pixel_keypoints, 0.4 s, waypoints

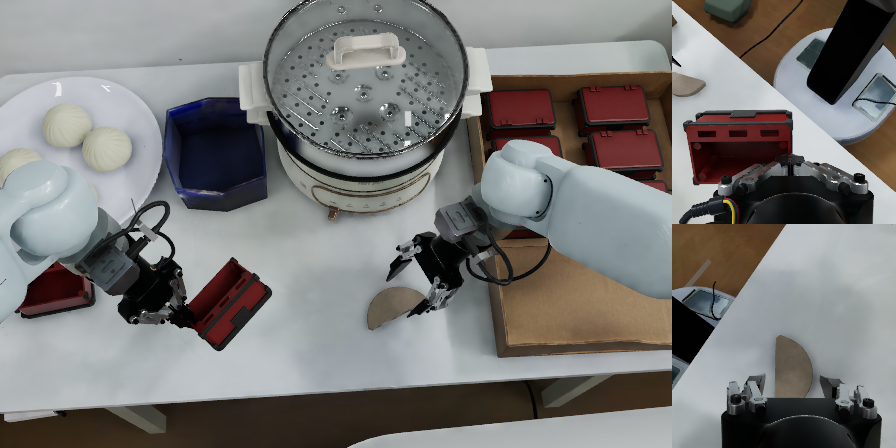R 97 108 1111, -45 55 71, -45 -82 35, 64. L -193 137 997, 37 53 76, -65 74 -19, 3. Camera 1094, 0 -39 -92

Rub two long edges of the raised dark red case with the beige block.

R608545501578641502552573500 L374557528434633502440616503
